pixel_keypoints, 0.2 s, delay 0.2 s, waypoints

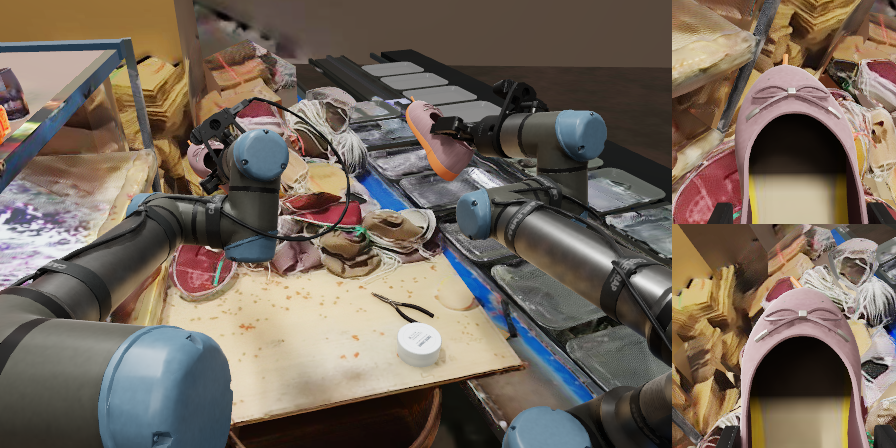R 225 -180 1029, -47 -17 87, 83 24 50, 69. L -215 -110 1005, -37 -6 93, 74 -62 26, 69. Camera 910, 0 -84 -54

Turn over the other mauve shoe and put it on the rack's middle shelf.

R653369500601362510619373491 L310433474290458448272480435
